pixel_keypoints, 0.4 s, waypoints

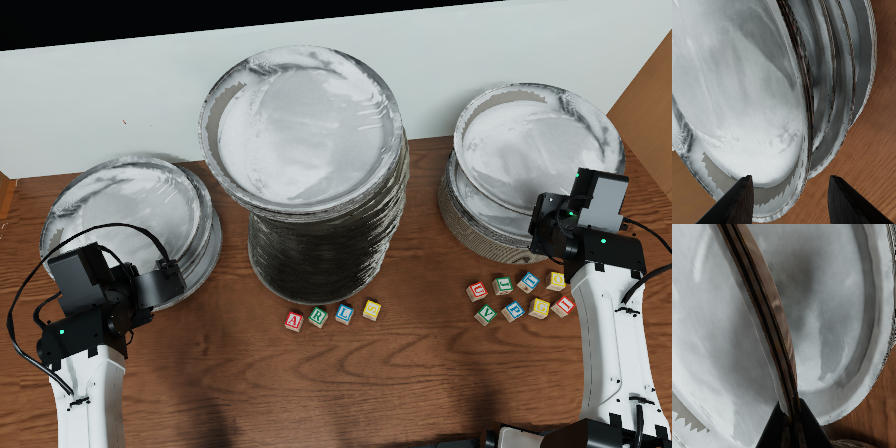R 370 -15 757, 14 -22 97, -14 96 24, 4. L -359 110 732, -26 -9 96, 31 93 17, 36. Camera 912, -2 -46 -89

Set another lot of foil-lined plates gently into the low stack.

R712529578692503570689517566 L281625515305623512291577514
